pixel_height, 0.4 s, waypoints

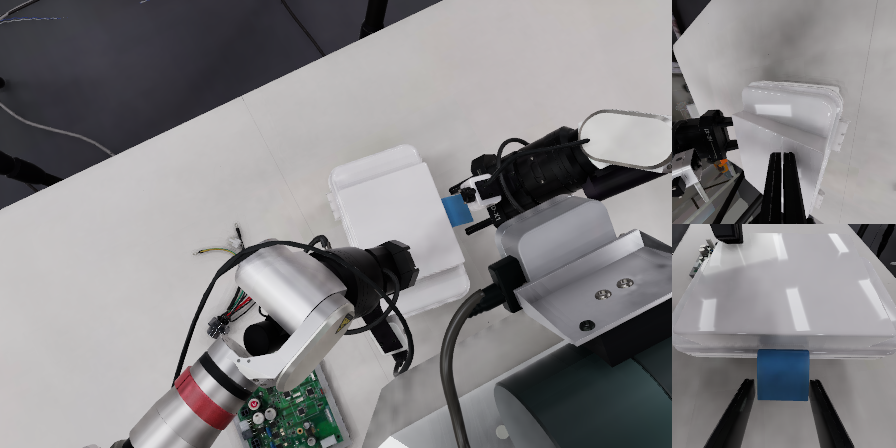R 207 846 187, -65 72 -24, -33 0 94, 55. L 77 778 84, 50 84 21, -79 54 -30, 0. Camera 933, 0 98 19, 100 0 0

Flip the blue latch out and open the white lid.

R467208087500500500491 L388271152499500501501
